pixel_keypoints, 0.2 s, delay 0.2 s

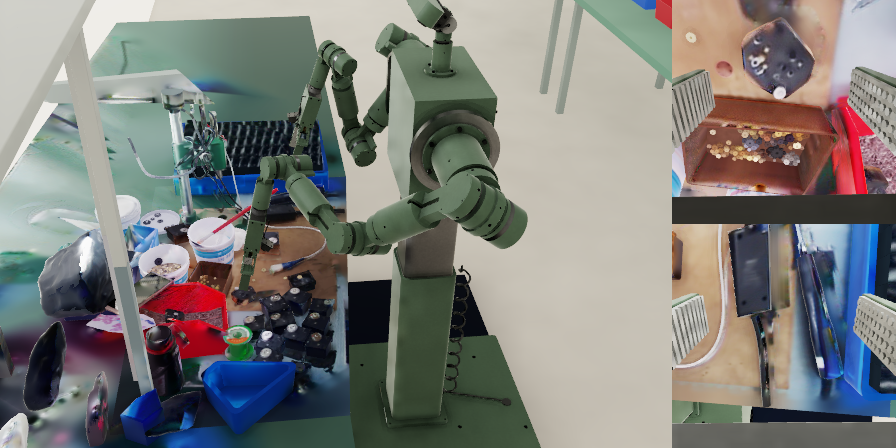R -129 -209 2228, -31 80 52, -9 -57 82, 85. L -240 142 1945, -23 80 55, 1 57 -82, 81. Base. Head 0 55. Camera 1288, 0 -83 -56

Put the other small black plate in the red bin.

R469345500 L419535507409607505412569508 B500500500
